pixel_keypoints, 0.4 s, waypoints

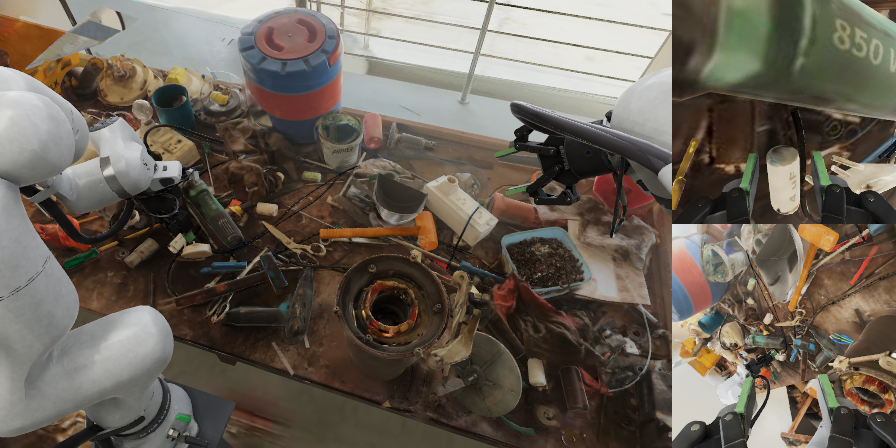R 283 -85 727, -54 13 83, 29 96 4, 58. L -398 28 1148, 24 69 68, 82 23 -52, 50. Camera 975, 0 -58 -81

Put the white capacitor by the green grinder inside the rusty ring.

R744394502664387501677459502 L325467500356521503341512499
